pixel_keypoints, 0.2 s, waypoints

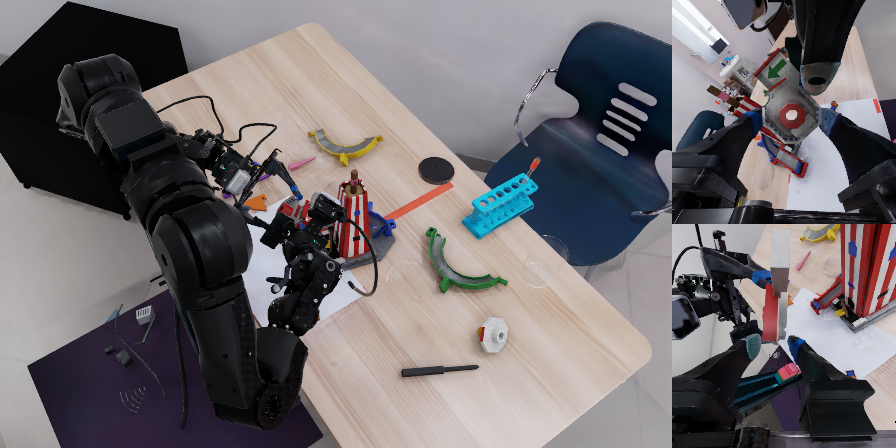R -90 5 1093, -30 -33 89, 76 48 44, 34. L -87 -19 1115, 80 59 -9, -59 80 8, 65. Camera 1094, 1 -57 -82

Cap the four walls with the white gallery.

R470548483438498483465522486 L401426499445498497459469500
